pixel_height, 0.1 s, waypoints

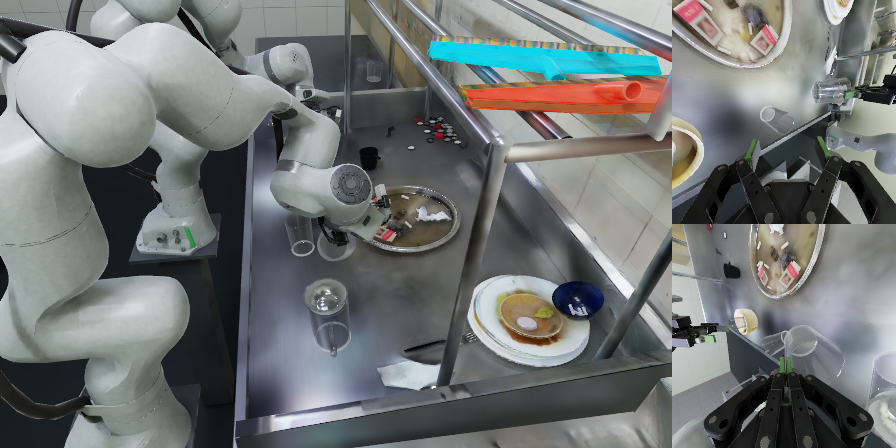R -2 652 848, -8 75 66, 25 66 -71, 4. L -71 647 1119, 14 75 -65, 7 -66 -75, 87. Camera 850, 0 61 79, 100 -1 0

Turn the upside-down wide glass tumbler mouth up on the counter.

R340228172471497487496 L304161182529498502501
